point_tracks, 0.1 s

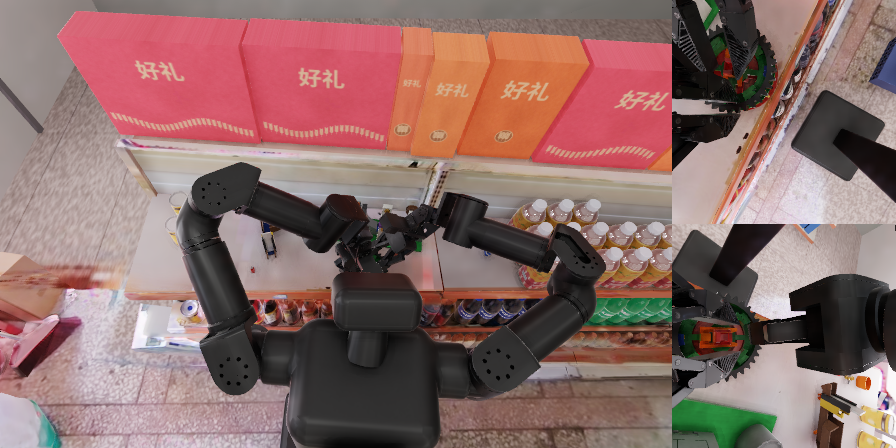R 91 119 1141, -64 57 51, -31 -81 50, 35. L 43 142 1130, -2 52 86, -90 36 -23, 14. Camera 1088, 1 -53 -85
0: (396.7, 242.3, 1.079)
1: (370.4, 272.6, 1.127)
2: (363.8, 256.5, 1.154)
10: (352.9, 254.1, 1.027)
11: (345.5, 274.9, 1.126)
12: (355.9, 270.4, 1.134)

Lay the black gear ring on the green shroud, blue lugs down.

0: (397.1, 242.6, 1.079)
1: (369.2, 269.1, 1.133)
2: (365.6, 260.3, 1.148)
10: (352.9, 254.1, 1.027)
11: (347.6, 274.0, 1.128)
12: (353.8, 271.4, 1.132)
